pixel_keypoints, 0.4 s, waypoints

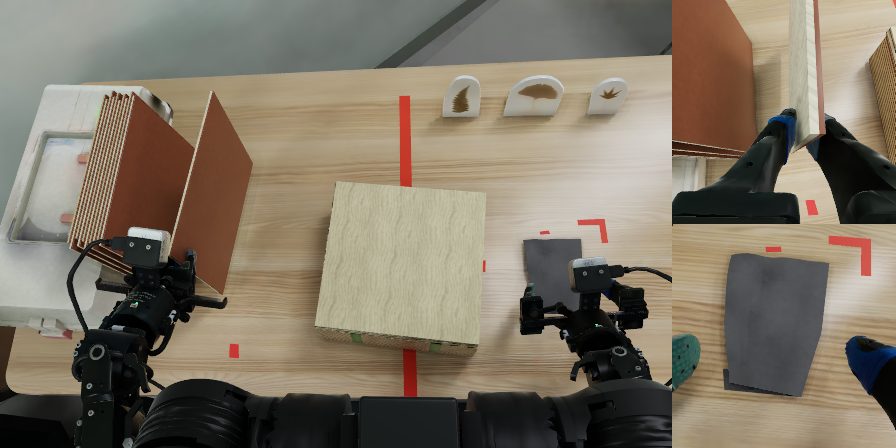R 345 93 882, 5 -43 90, 99 -11 -11, 94. L -200 43 790, 19 -52 83, 98 13 -14, 5. Camera 928, -11 -37 -92

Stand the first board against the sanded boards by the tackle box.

R756664500688597500769587500 L299619490347539495333538495
